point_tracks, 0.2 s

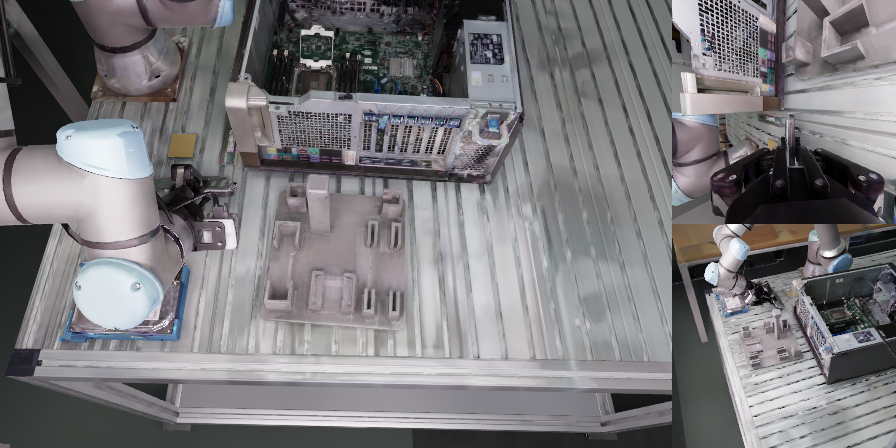R -210 -51 756, 1 -38 92, -1 92 38, 16. Camera 700, 0 -46 -89
0: (176.0, 220.5, 0.646)
1: (199.4, 180.4, 0.750)
2: (201.6, 202.3, 0.763)

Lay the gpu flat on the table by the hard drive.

0: (176.8, 223.8, 0.651)
1: (199.7, 178.8, 0.752)
2: (202.9, 208.8, 0.772)
